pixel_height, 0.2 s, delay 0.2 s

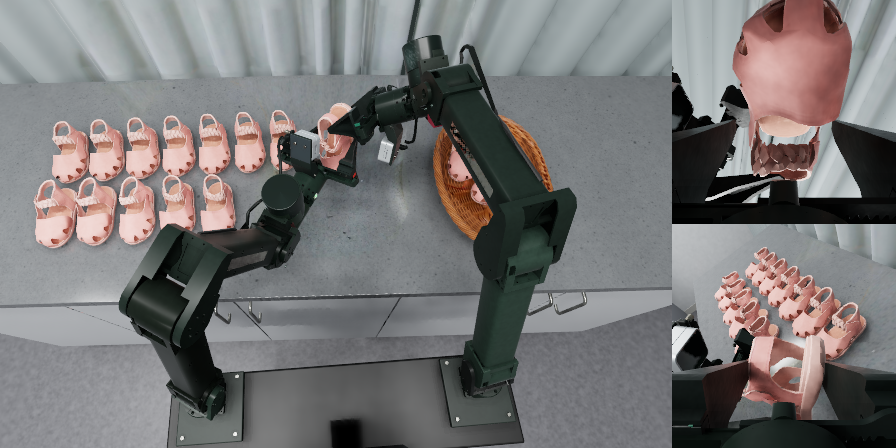R 9 590 479, -84 53 13, 39 41 82, 63. L 0 619 465, 47 -9 88, -85 20 48, 83. Camera 823, 0 91 41, 100 0 0

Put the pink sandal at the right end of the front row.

R340122234500500500494 L337134203499499501483
